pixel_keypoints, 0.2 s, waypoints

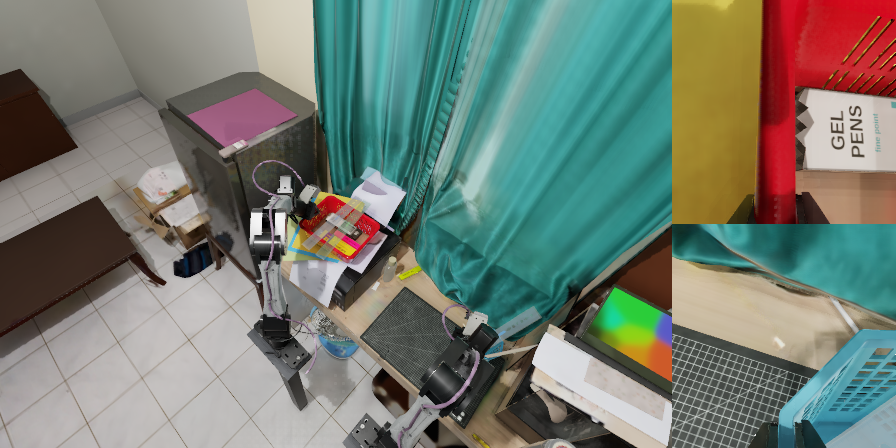R 441 358 1120, 38 -10 92, 90 27 -34, 5. L -80 -50 1336, 57 10 82, 76 31 -57, 10. Camera 1264, 0 -63 -78

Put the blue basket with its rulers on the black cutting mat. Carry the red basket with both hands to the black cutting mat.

R631688505627660503632662507 L460476503482483506478480501
